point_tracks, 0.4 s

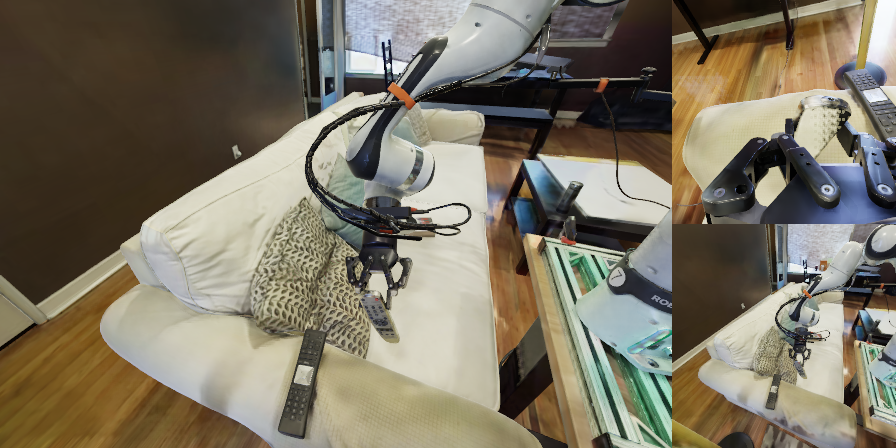R 78 158 528, -12 92 -37, -93 3 38, 49. Camera 766, -2 -80 -60
0: (379.2, 246.0, 0.573)
1: (393.1, 305.3, 0.515)
2: (358.6, 302.4, 0.541)

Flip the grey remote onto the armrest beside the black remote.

0: (379.6, 274.2, 0.536)
1: (377.6, 336.1, 0.459)
2: (360.7, 333.0, 0.470)
